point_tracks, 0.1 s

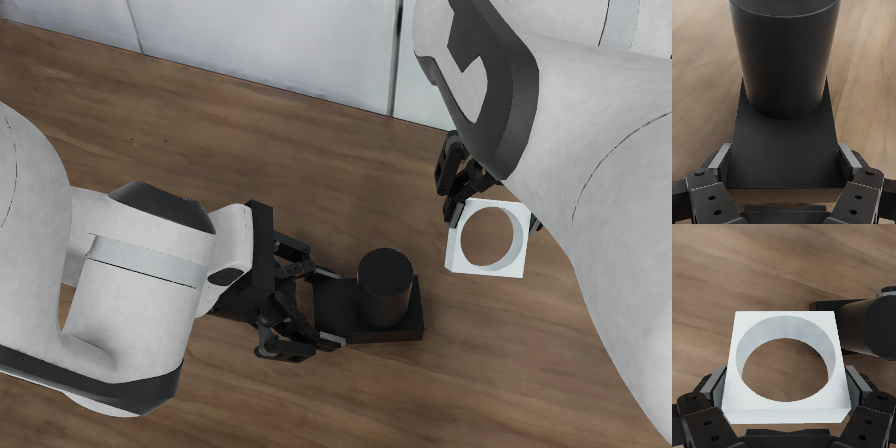R 152 -6 789, -17 68 71, -98 -9 -15, 69. L -7 93 877, 77 29 57, 6 86 -51, 63. Camera 833, 0 -52 -86
0: (534.7, 123.6, 0.703)
1: (535.8, 222.5, 0.796)
2: (447.8, 213.8, 0.783)
10: (236.7, 282.9, 0.808)
11: (332.0, 345.9, 0.856)
12: (327.5, 275.9, 0.898)

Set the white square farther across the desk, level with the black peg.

0: (549.3, 136.6, 0.720)
1: (526.7, 215.9, 0.821)
2: (480.6, 214.3, 0.812)
10: (236.9, 253.6, 0.825)
11: (329.3, 300.4, 0.883)
12: (327.1, 265.6, 0.905)
